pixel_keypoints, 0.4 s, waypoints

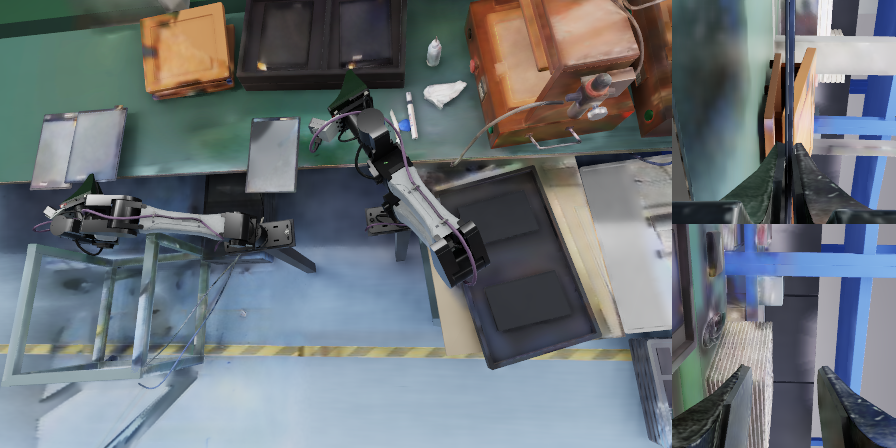R 32 -341 944, -49 -82 30, -15 -26 -95, 32. L -753 -139 1218, -33 -90 30, -14 -27 -95, 3. Camera 1281, -14 -23 -96

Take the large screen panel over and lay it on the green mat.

R539342500515296500512277500 L271488528263437531267440523
